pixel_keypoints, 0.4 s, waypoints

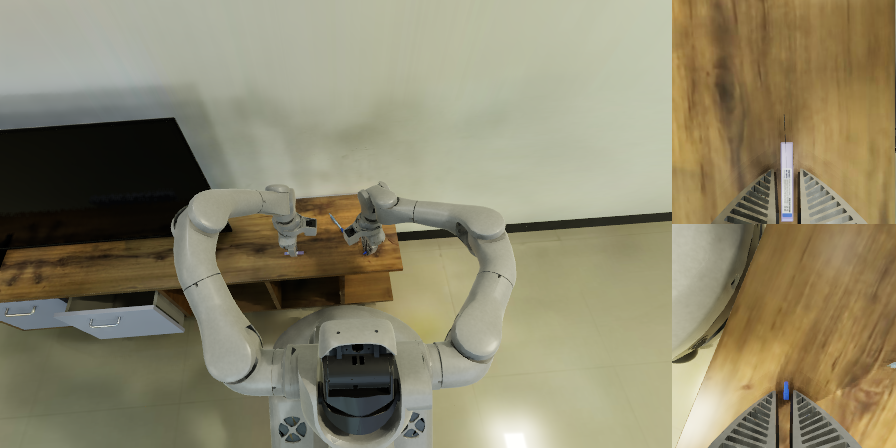R 117 99 1394, 2 53 85, -48 -74 47, 10. L -154 101 1400, 2 51 86, 3 86 -51, 17. Camera 1264, -2 -52 -86

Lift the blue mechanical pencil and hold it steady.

R533514499533542502531535498 L455517500458546502459536498
